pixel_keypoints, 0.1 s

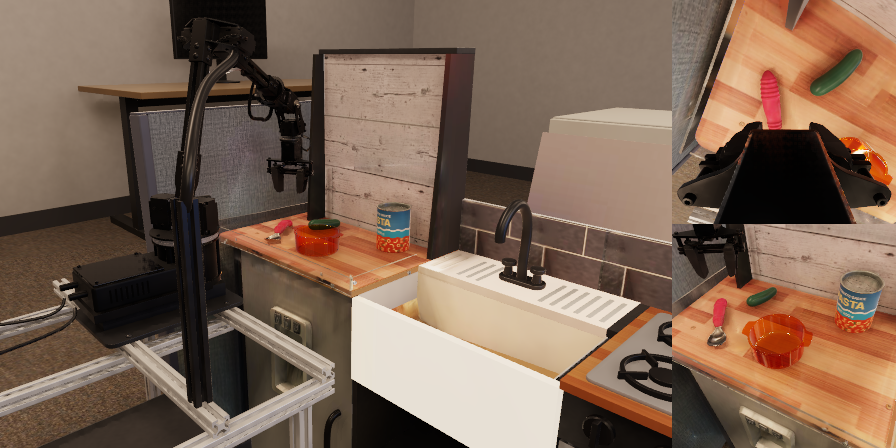R -93 -76 1118, -1 96 27, 95 10 -31, 41. Camera 346, 0 -96 -29

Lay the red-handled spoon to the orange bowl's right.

R447364500432452498464455502
